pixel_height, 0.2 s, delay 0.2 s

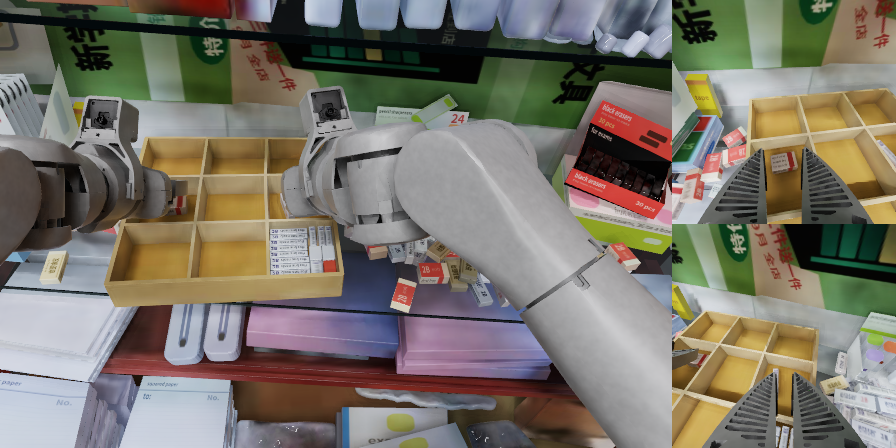R -19 467 509, -21 67 71, 95 -1 30, 19. L -224 497 519, 1 68 74, 100 0 -2, 49. Camera 568, 4 74 68, 100 -6 0

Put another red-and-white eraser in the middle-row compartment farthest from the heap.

R381220096498507499501 L126188090498491506502
